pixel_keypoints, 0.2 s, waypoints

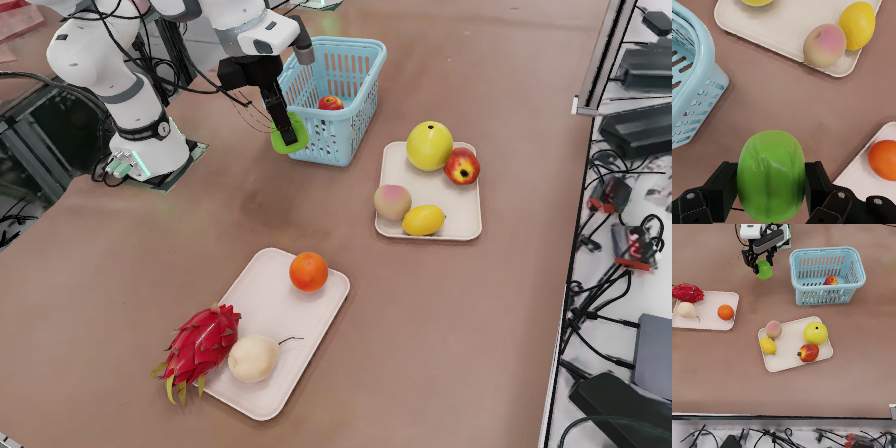R -93 -181 847, 25 62 74, 25 70 -67, 55. Camera 732, -11 -65 -75

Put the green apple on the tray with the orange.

R424300487446372473450387505
